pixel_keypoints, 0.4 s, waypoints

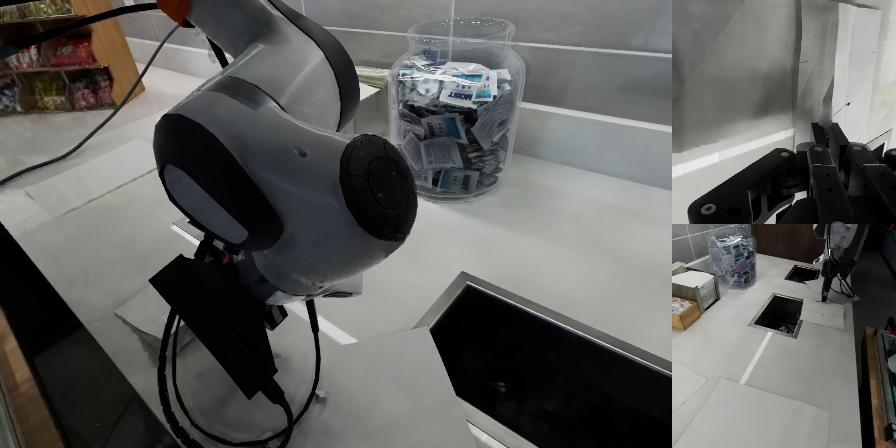R -143 91 525, -50 33 80, -62 -78 -7, 8. Camera 411, -10 -79 -60

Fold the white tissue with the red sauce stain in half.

R429582510401621507391604508
